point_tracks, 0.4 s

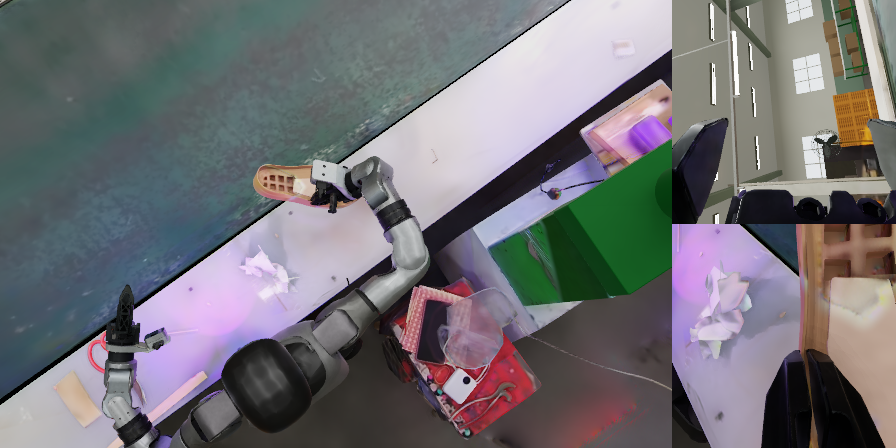R -46 -50 1353, -71 30 64, 5 -88 47, 3. L -412 137 1244, 9 -100 -2, -30 -5 95, 81. Camera 1468, 0 -15 -99
0: (355.5, 181.4, 1.276)
1: (314.3, 205.2, 1.348)
2: (315.1, 195.8, 1.359)
10: (121.6, 354.1, 1.247)
11: (127.3, 290.0, 1.293)
12: (126.3, 297.8, 1.196)

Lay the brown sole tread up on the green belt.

0: (329.9, 186.6, 1.256)
1: (286.8, 217.8, 1.308)
2: (286.0, 210.1, 1.319)
10: (119.0, 347.4, 1.242)
11: (129.4, 282.6, 1.282)
12: (136.3, 294.8, 1.191)
